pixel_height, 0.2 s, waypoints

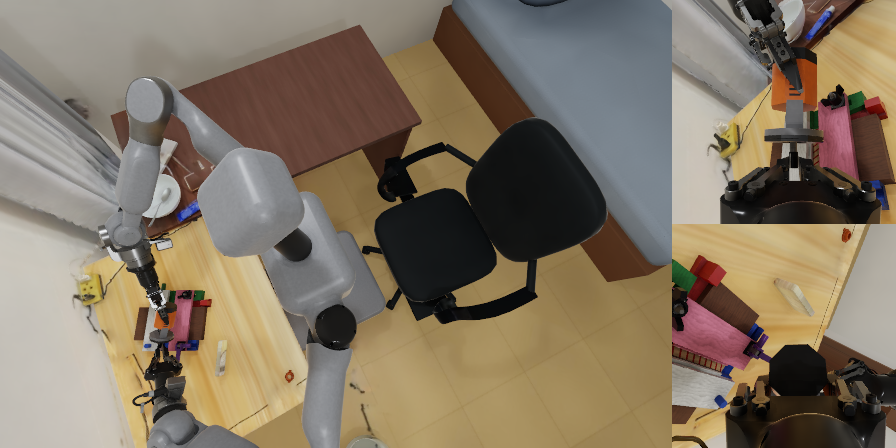R -512 1020 30, 18 60 -78, 57 -71 -41, 52. L -528 1045 -48, -50 59 64, 80 60 7, 9. Camera 1188, 0 95 31, 100 0 0

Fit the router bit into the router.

R166319167500500500459 L160344144500501500491
